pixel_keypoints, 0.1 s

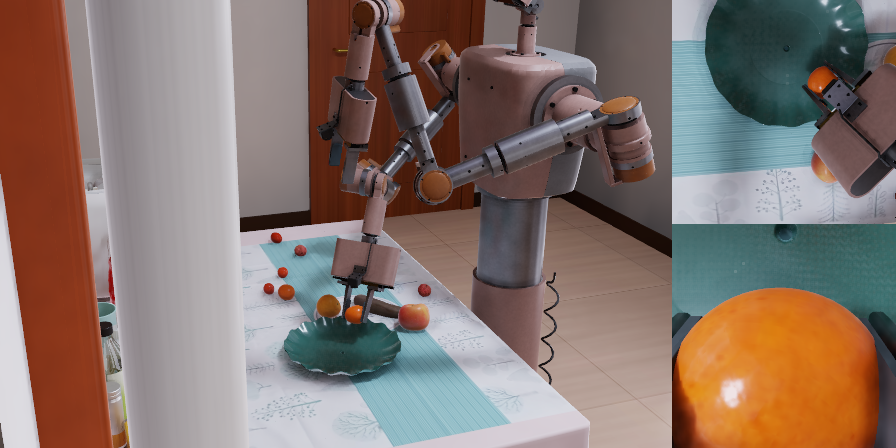R 41 197 1811, -20 98 -9, -90 -14 41, 37. L 10 -106 1585, -14 90 42, -29 -44 85, 78. Camera 878, 0 -94 -35

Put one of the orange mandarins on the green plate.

R529574497529658498507651497 L515326500
